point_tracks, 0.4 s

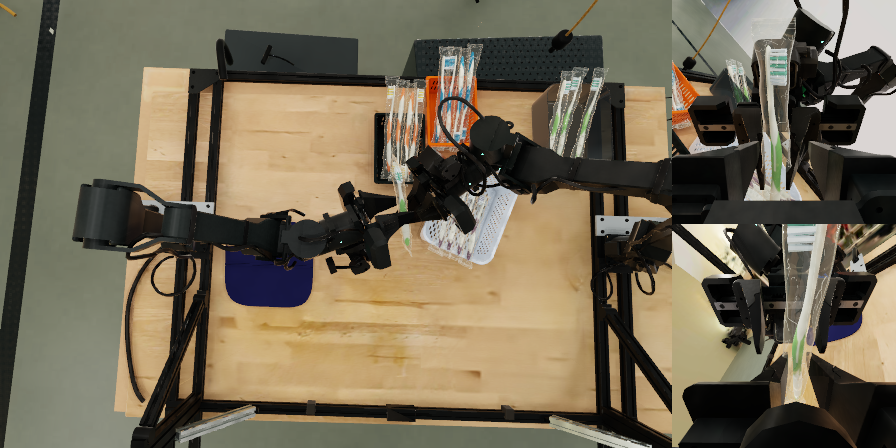R 122 -14 697, -81 57 14, -27 -57 77, 17. L 114 -28 674, 94 -34 9, 28 58 -77, 42. Camera 873, 0 -10 -100
0: (460.8, 177.1, 0.681)
1: (408.2, 222.4, 0.683)
2: (399.7, 210.7, 0.712)
10: (337.1, 231.1, 0.663)
11: (409.3, 217.9, 0.650)
12: (394.8, 198.5, 0.697)

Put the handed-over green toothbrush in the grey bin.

0: (474.8, 170.9, 0.673)
1: (417.9, 212.1, 0.685)
2: (413.5, 206.0, 0.701)
10: (320.6, 236.4, 0.661)
11: (392.7, 223.3, 0.649)
12: (379.4, 204.7, 0.697)
